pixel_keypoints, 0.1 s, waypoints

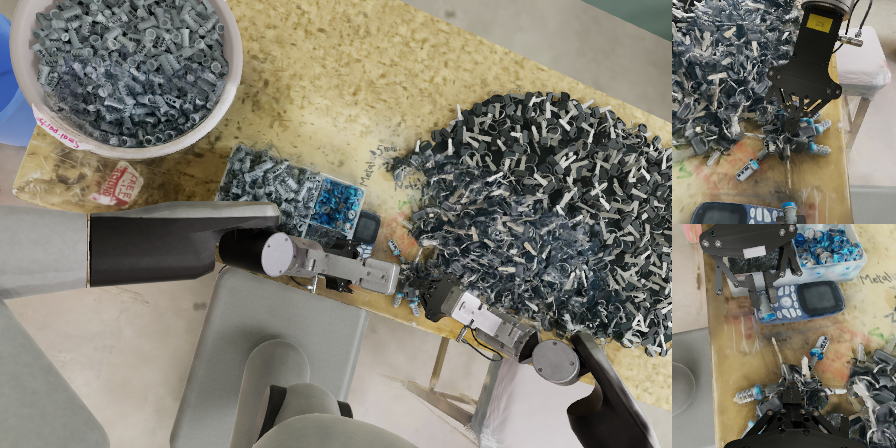R 149 108 804, -68 -38 63, 51 -86 4, 0. L 37 77 783, 57 18 81, -20 98 -8, 11. Camera 804, 19 -4 -98

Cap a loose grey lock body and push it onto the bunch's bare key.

R639641506580598508585585508 L486557510524576510527560509
